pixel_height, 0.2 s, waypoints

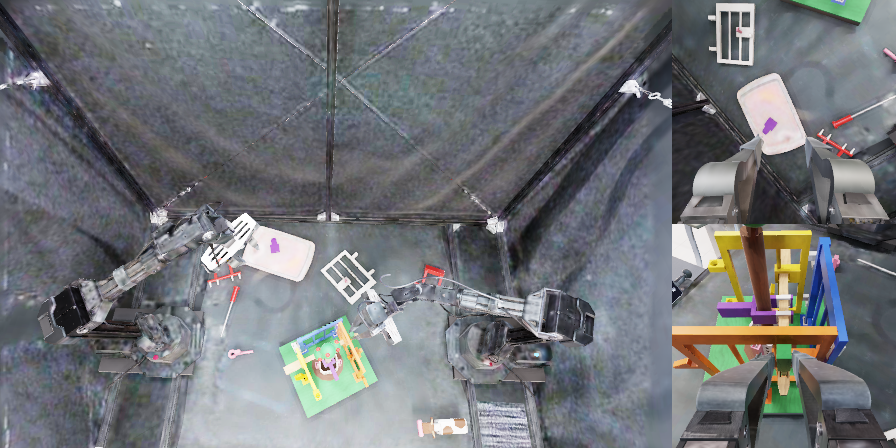R 79 1074 200, -73 58 -36, -44 0 90, 11. L -197 944 374, 23 97 13, -66 25 -71, 39. Camera 1249, 3 90 44, 100 -3 0

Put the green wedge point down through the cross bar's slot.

R354334167500500499489 L249254305500500500501
